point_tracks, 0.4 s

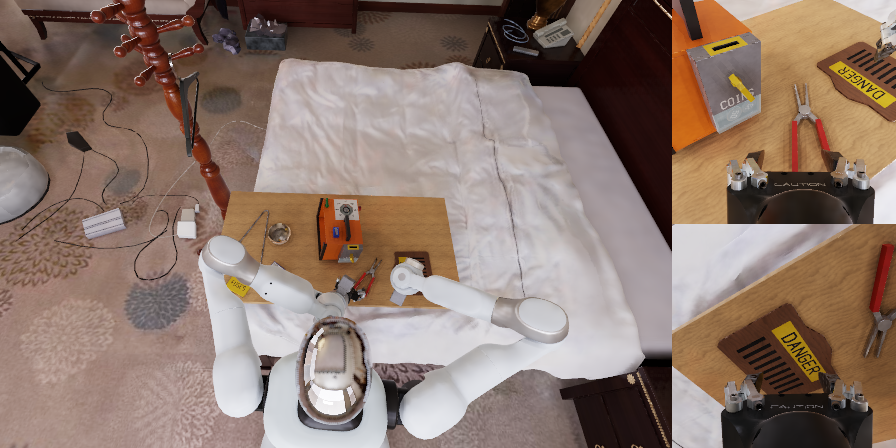R 278 192 1313, 23 10 97, -86 -44 25, 69. L 74 226 1331, 33 -10 94, 83 50 -24, 71. Camera 1411, 2 -54 -84
0: (408.7, 276.2, 1.197)
1: (420.7, 280.5, 1.302)
2: (399.0, 269.2, 1.325)
10: (346.0, 292.2, 1.218)
11: (365.6, 289.7, 1.320)
12: (345.3, 276.8, 1.342)

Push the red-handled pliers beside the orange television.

0: (408.8, 276.2, 1.197)
1: (420.9, 280.6, 1.302)
2: (399.0, 269.2, 1.325)
10: (353.0, 294.4, 1.220)
11: (372.8, 290.1, 1.320)
12: (351.5, 278.6, 1.343)
